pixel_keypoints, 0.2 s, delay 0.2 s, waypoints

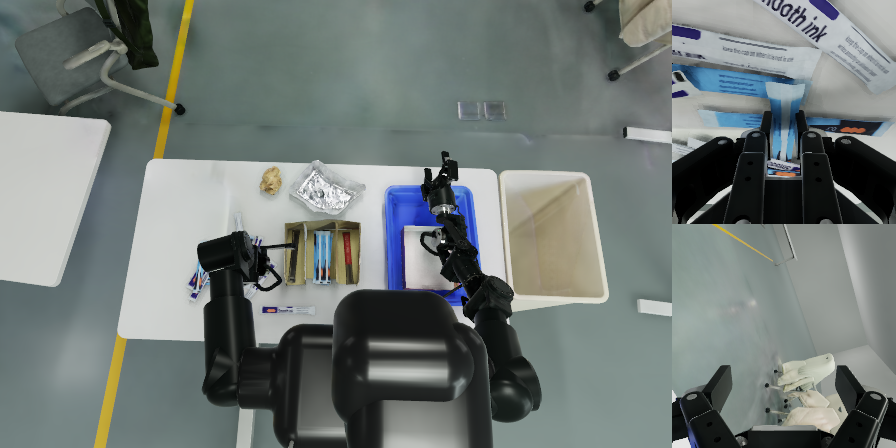R 292 -186 1255, -2 -90 43, 36 -41 -84, 87. L -326 176 1336, -44 27 85, 1 95 -30, 20. Camera 1351, 0 -30 -95

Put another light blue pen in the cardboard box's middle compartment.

L406574500397589503396580498
